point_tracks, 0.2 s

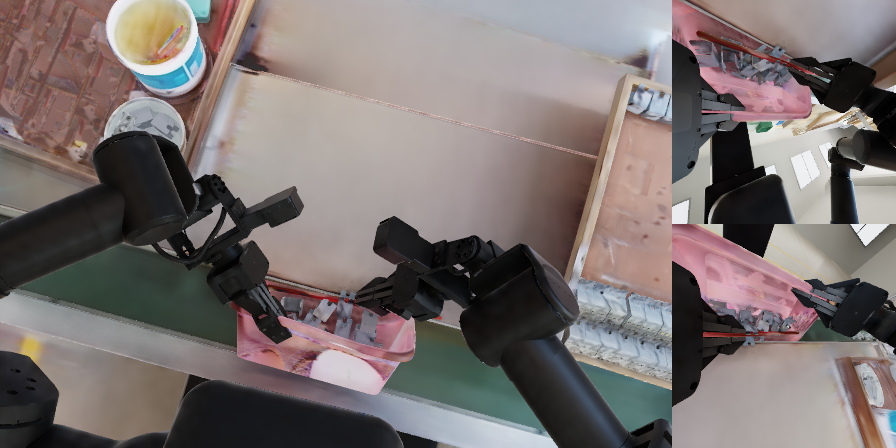R 48 110 1068, -68 27 68, 20 -83 52, 6. L -77 143 1000, 53 81 25, -13 37 -92, 3. Camera 1111, 0 -16 -99
0: (432.4, 282.1, 0.986)
1: (367.3, 308.0, 1.061)
2: (370.5, 291.9, 1.075)
10: (229.3, 258.3, 0.970)
11: (277.6, 333.3, 0.989)
12: (281.1, 324.9, 1.011)

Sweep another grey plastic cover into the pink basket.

0: (439.2, 266.0, 0.963)
1: (372.6, 291.1, 1.040)
2: (375.0, 278.8, 1.050)
10: (229.3, 258.4, 0.970)
11: (277.8, 332.8, 0.991)
12: (280.8, 325.4, 1.009)
